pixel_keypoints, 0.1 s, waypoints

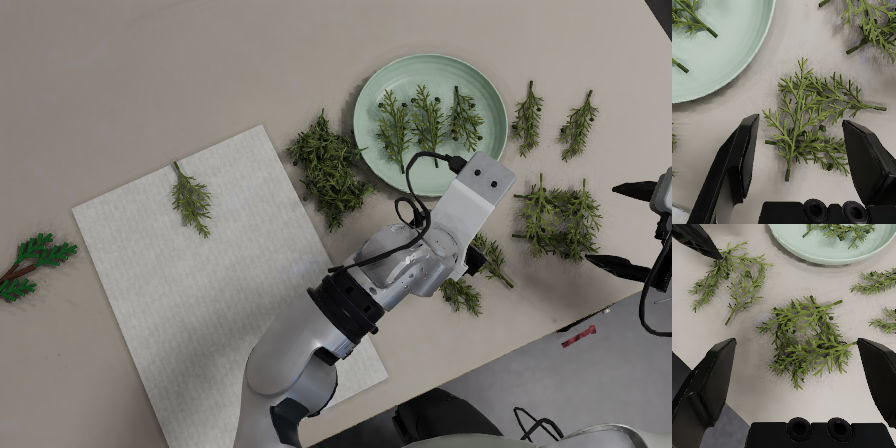R 302 0 860, -73 -17 66, 44 -86 27, 82. L 139 14 894, 34 -11 94, 74 65 -19, 56. Camera 926, 0 -29 -96

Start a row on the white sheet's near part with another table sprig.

R871524500760535509778463495 L597544510647556508594489509
